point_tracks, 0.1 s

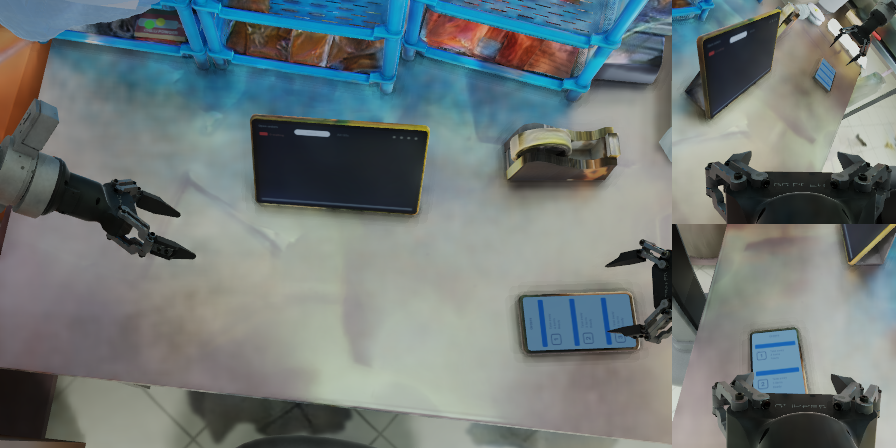R 381 104 1045, -53 24 82, 9 -94 33, 91. L -192 14 967, 78 31 55, 35 51 -79, 101. Camera 1119, 0 -29 -96
0: (686.8, 283.7, 0.947)
1: (610.0, 337.9, 1.027)
2: (607.3, 260.6, 1.064)
10: (99.7, 204.1, 0.901)
11: (197.3, 260.3, 0.919)
12: (179.1, 211.4, 1.015)

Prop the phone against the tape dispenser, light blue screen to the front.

0: (695.6, 289.2, 0.951)
1: (620.9, 347.8, 1.030)
2: (614.2, 262.6, 1.068)
10: (99.6, 203.7, 0.901)
11: (197.4, 259.8, 0.919)
12: (179.2, 210.9, 1.015)
